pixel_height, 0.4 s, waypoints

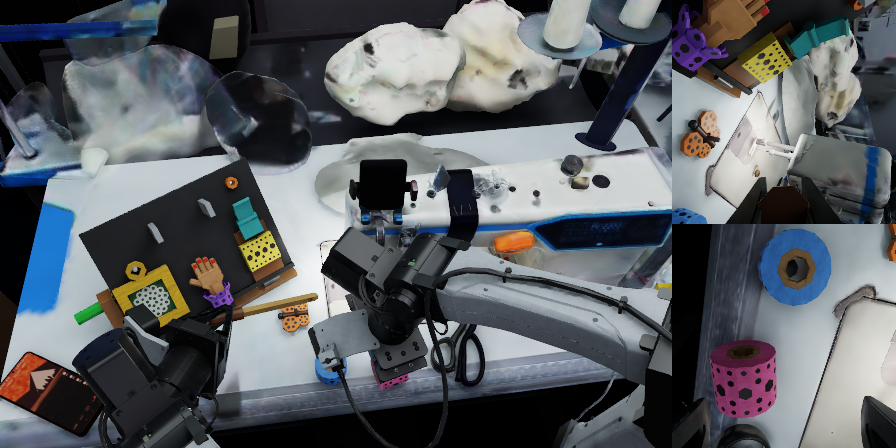R 57 720 310, -13 98 13, -36 -17 92, 76. L -150 663 319, 28 40 87, 16 -92 37, 17. Camera 820, 0 81 58, 100 0 0

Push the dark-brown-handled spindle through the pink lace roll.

R390356078486502486501 L223319156500499500485
